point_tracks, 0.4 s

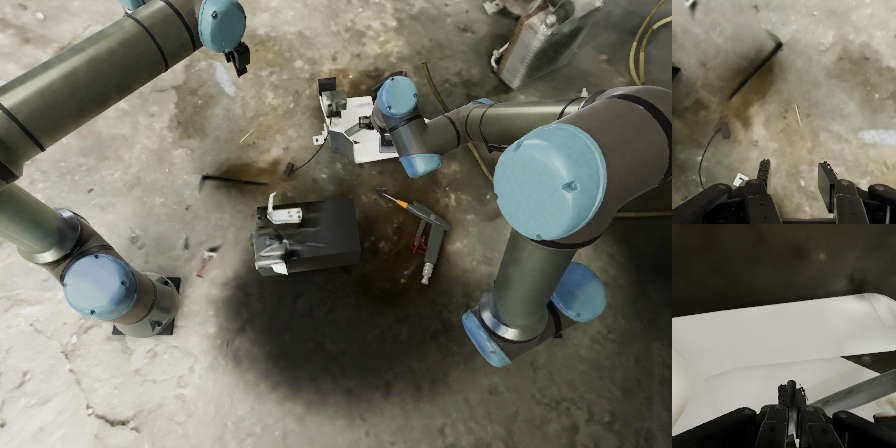R 120 -257 1086, -1 -4 100, -100 2 0, 7. L -216 -346 876, 0 37 93, -59 -75 30, 42. Camera 976, 0 -37 -93
0: (386.8, 117.8, 0.966)
1: (386.0, 127.4, 1.086)
2: (375.9, 127.6, 1.086)
10: (221.1, 16.1, 0.765)
11: (228.4, 54.2, 0.886)
12: (243.2, 72.3, 0.867)

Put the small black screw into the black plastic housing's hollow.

0: (385.9, 122.1, 0.982)
1: (384.3, 131.3, 1.102)
2: (376.0, 131.5, 1.102)
10: (221.3, 15.9, 0.765)
11: (228.4, 54.0, 0.886)
12: (243.4, 72.3, 0.867)
